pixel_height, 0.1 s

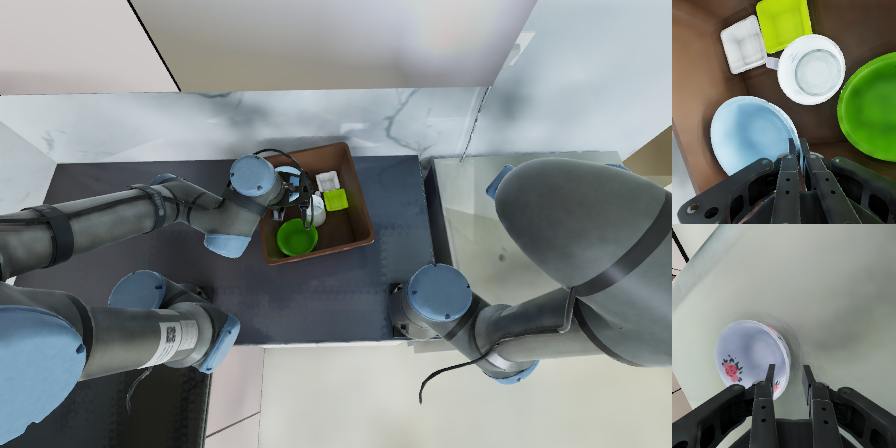R 603 840 278, 30 94 -17, -81 35 47, 30. L -159 802 425, 1 95 33, -1 33 -95, 6. Camera 890, -2 91 40, 100 2 0

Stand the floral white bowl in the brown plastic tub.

R570258033500500500499 L284205062500500500495
